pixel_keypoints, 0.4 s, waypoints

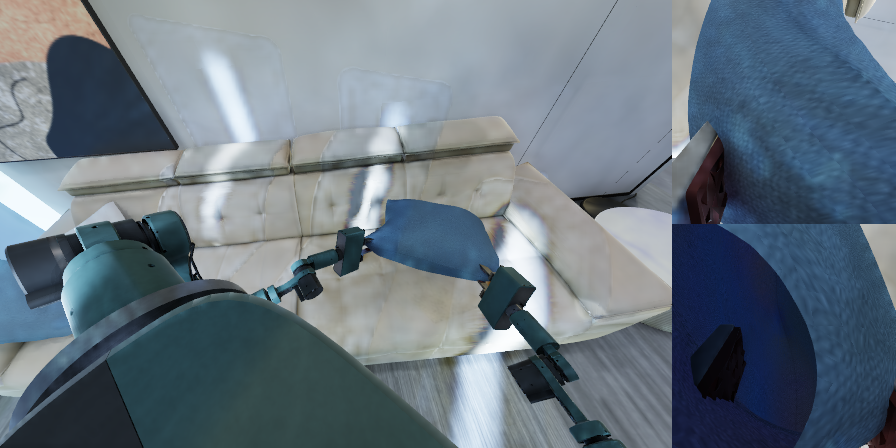R 435 143 690, -3 -48 88, -8 87 48, 31. L 127 68 787, 82 -19 55, 10 -88 -46, 32. Base. Head 40 49. Camera 1015, -7 -67 -74

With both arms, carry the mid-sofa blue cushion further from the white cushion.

R685616498657567509655574487 L521541499548525508547531490 B500500500
